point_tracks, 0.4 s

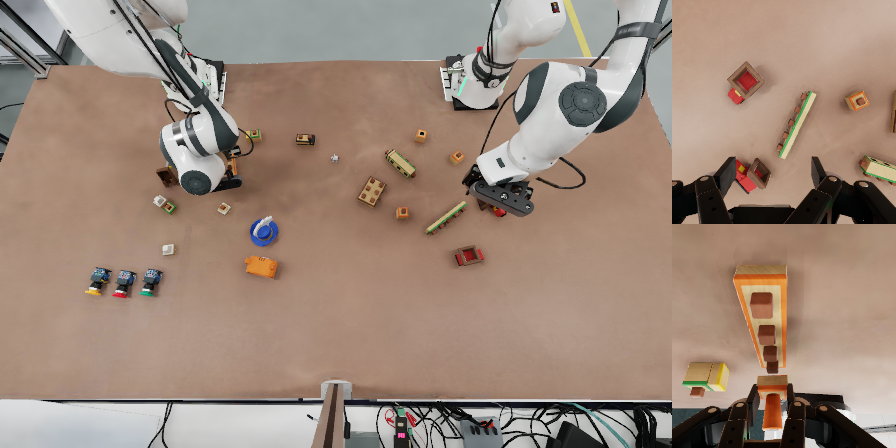R -382 -260 1034, -13 -46 88, -98 21 -3, 31. L 379 -65 783, 2 33 94, -88 -45 18, 78. Camera 928, -2 -33 -94
0: (216.5, 157.2, 0.929)
1: (231.4, 146.2, 1.035)
2: (216.7, 149.3, 1.034)
10: (506.5, 176.4, 0.670)
11: (464.8, 190.6, 0.792)
12: (501.2, 206.9, 0.775)

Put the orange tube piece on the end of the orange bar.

0: (217.0, 157.6, 0.930)
1: (227.7, 148.3, 1.037)
2: (221.9, 149.5, 1.037)
10: (506.4, 176.4, 0.670)
11: (464.8, 190.6, 0.792)
12: (501.1, 206.8, 0.775)
